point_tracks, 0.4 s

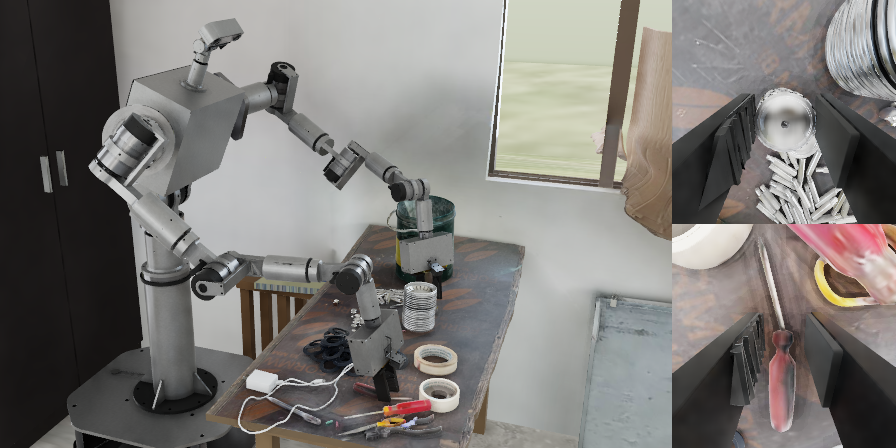R 113 362 1630, 21 93 29, -52 36 -78, 29. L 253 193 2021, 9 98 19, -86 17 -48, 40. Camera 928, 0 -94 -34
0: (377.0, 341.7, 1.595)
1: (393.1, 384.7, 1.649)
2: (382.7, 396.7, 1.612)
10: (426.8, 252.5, 1.998)
11: (420.8, 298.2, 2.007)
12: (438.8, 293.3, 2.035)

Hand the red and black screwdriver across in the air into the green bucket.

0: (377.4, 346.0, 1.599)
1: (389.8, 392.2, 1.642)
2: (385.6, 397.2, 1.627)
10: (426.8, 252.5, 1.998)
11: (422.4, 297.7, 2.009)
12: (437.2, 293.7, 2.033)
